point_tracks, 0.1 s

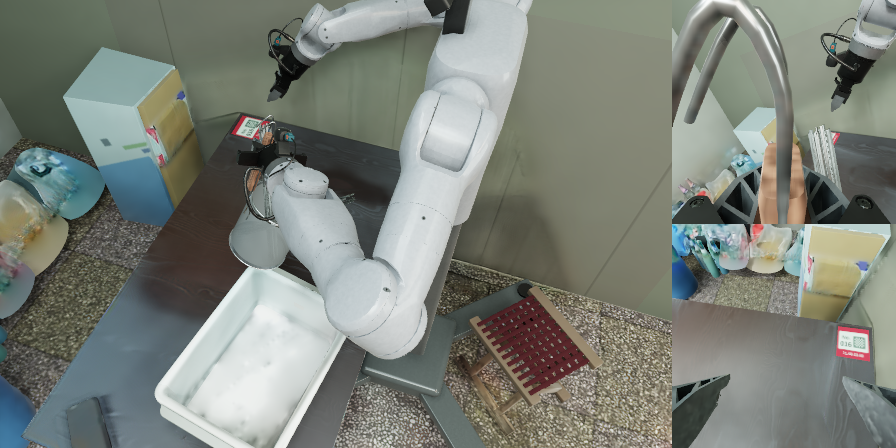R -170 -367 1505, -57 42 71, 19 -77 60, 82. L -162 -169 1157, -42 -52 75, 88 -2 48, 15. Camera 1327, 0 -61 -79
0: (296.4, 61.8, 1.420)
1: (268.7, 101.3, 1.474)
2: (278.2, 77.8, 1.536)
10: (278.1, 168.5, 1.068)
11: (266.2, 143.6, 1.166)
12: (250.7, 142.8, 1.149)

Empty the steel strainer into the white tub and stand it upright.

0: (296.3, 61.7, 1.419)
1: (268.7, 101.3, 1.474)
2: (278.2, 77.7, 1.535)
10: (263.9, 189.6, 1.033)
11: (242.2, 165.9, 1.125)
12: (233.2, 165.7, 1.113)
